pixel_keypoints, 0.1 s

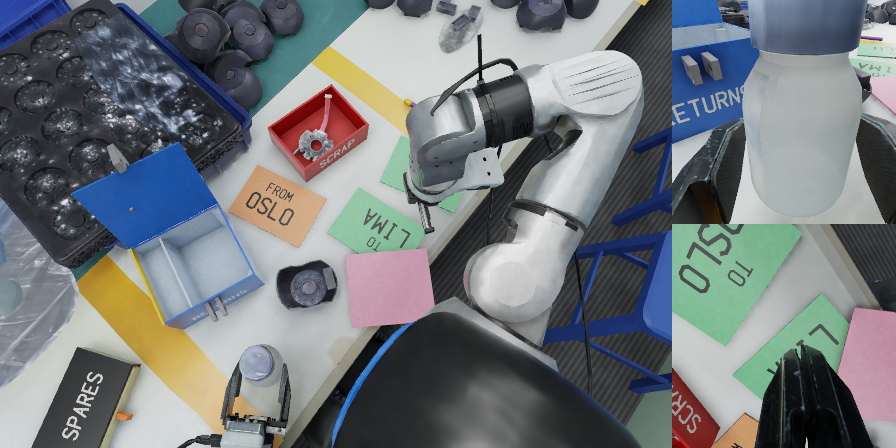R 131 -37 629, 13 21 97, 19 95 -23, 0. L -103 203 594, 10 -93 34, 99 10 -1, 55. Camera 690, 0 -31 -95

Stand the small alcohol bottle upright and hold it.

R595424500 L415858498450721497408715498
